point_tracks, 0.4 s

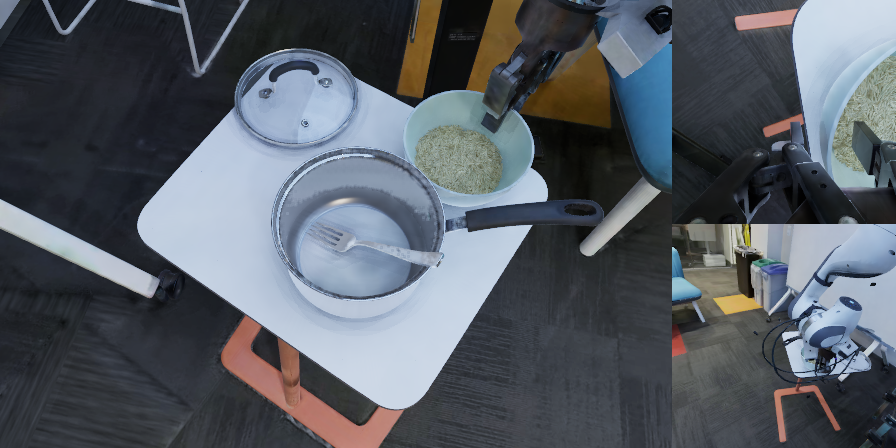R 202 -133 637, -16 58 80, -69 52 -50, 38. Camera 571, 0 -46 -89
0: (550.8, 26.5, 0.541)
1: (515.5, 104.0, 0.652)
2: (489.9, 123.7, 0.623)

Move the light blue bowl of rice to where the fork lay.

0: (554.1, 17.6, 0.534)
1: (518.4, 97.4, 0.645)
2: (492.5, 117.1, 0.616)
